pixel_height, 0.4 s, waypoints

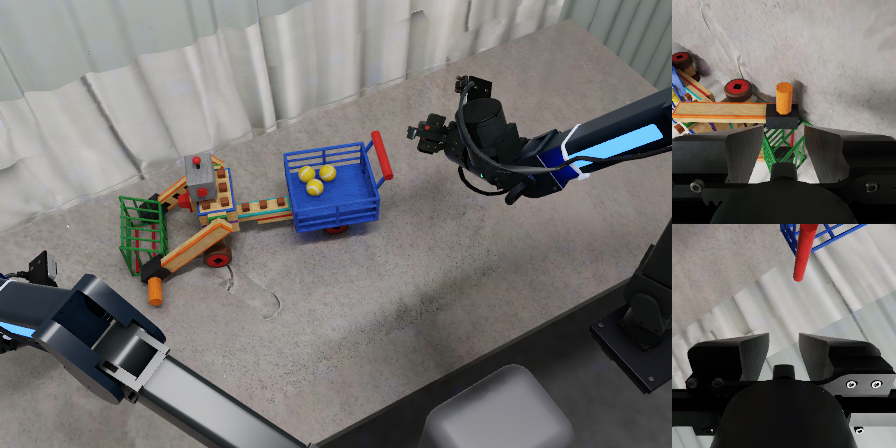R 150 789 768, -39 43 81, -87 -47 -17, 31. L -370 932 522, 43 67 60, -76 63 -16, 36. Camera 1037, 0 81 59, 100 1 0

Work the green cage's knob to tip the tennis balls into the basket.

R435127252499499498501 L103309112498501500501
